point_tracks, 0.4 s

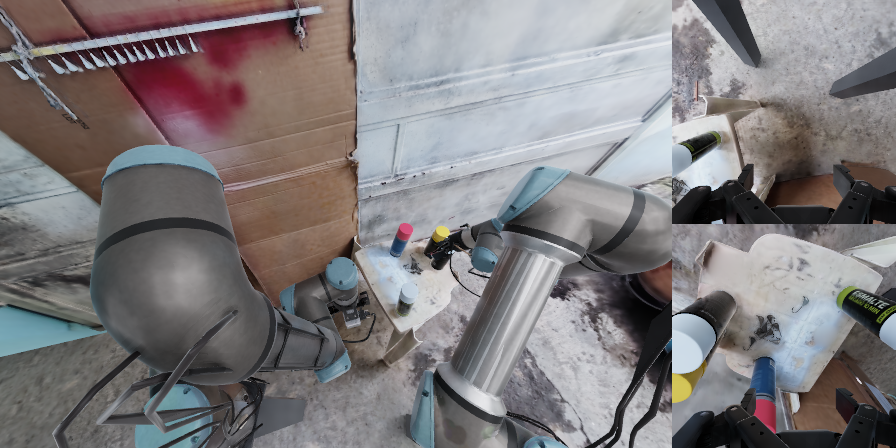R 413 112 1072, -42 34 84, -69 49 -54, 87. L 36 290 845, 7 57 82, -97 23 -8, 88. Camera 1213, -7 -57 -82
0: (456.7, 242.6, 0.970)
1: (439.4, 243.7, 1.100)
2: (427.2, 257.4, 1.043)
10: (345.4, 298.9, 0.747)
11: (331.0, 314.9, 0.841)
12: (362.1, 306.8, 0.849)

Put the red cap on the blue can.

0: (447.7, 232.9, 1.013)
1: (434.7, 238.7, 1.140)
2: (421.3, 249.7, 1.084)
